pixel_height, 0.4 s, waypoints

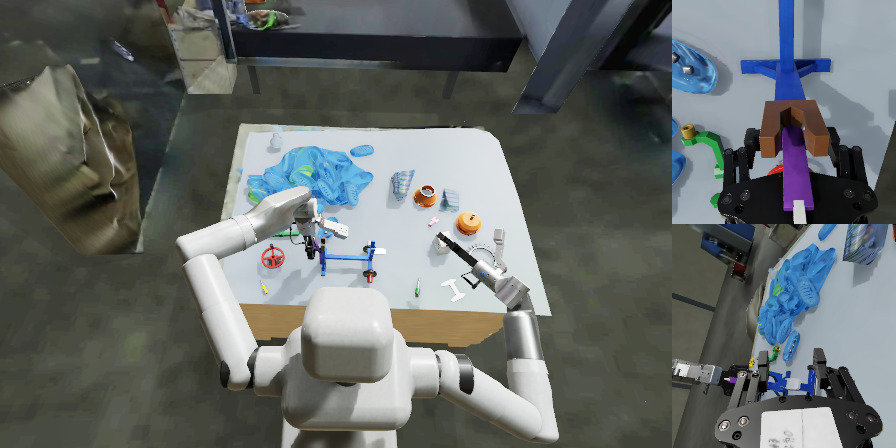R 357 1007 549, -57 19 80, 51 84 17, 40. L -77 1122 575, 8 100 0, -5 0 -100, 64. Camera 1243, 1 86 51, 100 -1 0

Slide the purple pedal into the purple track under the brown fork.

R444239236500500500499 L313247125501501513487
